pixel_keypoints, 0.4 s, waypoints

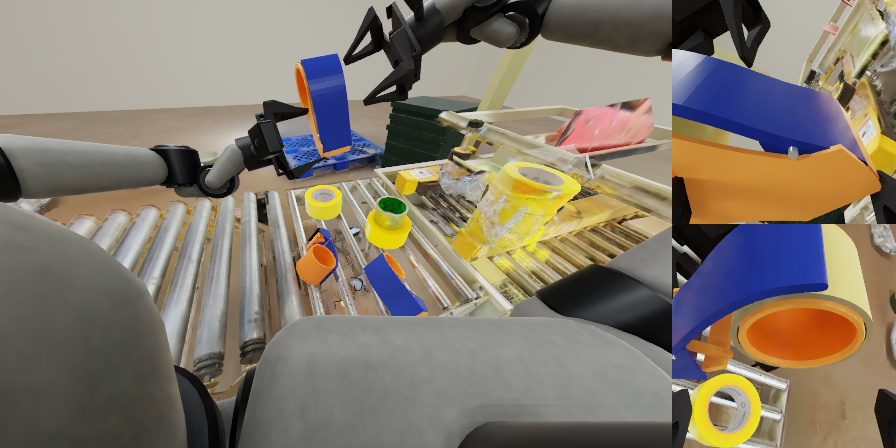R 43 -266 344, -85 40 34, -38 -92 13, 89. L -42 -168 360, 92 -35 20, 27 90 33, 82. Base. Camera 417, 2 -72 -69

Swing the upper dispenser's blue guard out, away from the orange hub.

R588211500535323498511246500 L417391491485389467474336498 B500500500
